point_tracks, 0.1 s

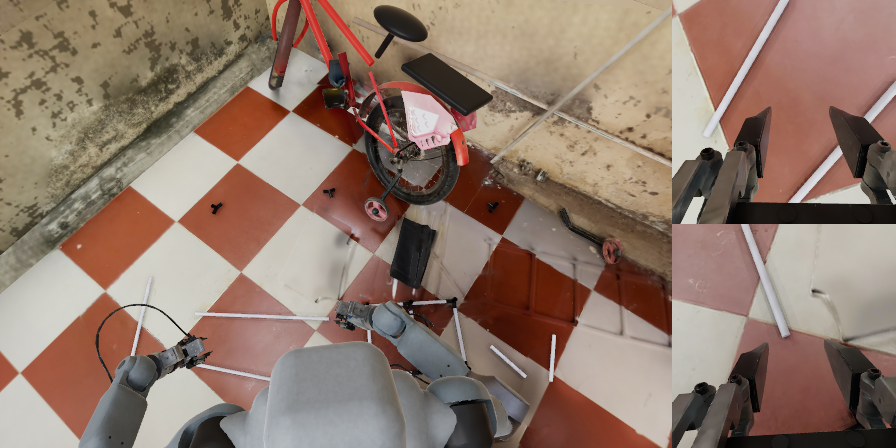R 8 324 1362, -49 16 86, 33 -87 36, 45. L -437 414 1303, 33 4 94, 50 84 -21, 45. Camera 1492, -2 -43 -90
0: (356.2, 316.4, 1.260)
1: (335.1, 323.6, 1.351)
2: (341.1, 306.2, 1.374)
10: (182.8, 355.6, 1.190)
11: (211.9, 354.3, 1.297)
12: (203.8, 336.9, 1.310)

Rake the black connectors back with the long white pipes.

0: (343.4, 310.2, 1.287)
1: (326.2, 322.6, 1.374)
2: (328.8, 305.0, 1.400)
10: (165.3, 354.2, 1.206)
11: (191.8, 359.5, 1.309)
12: (188.7, 340.8, 1.327)
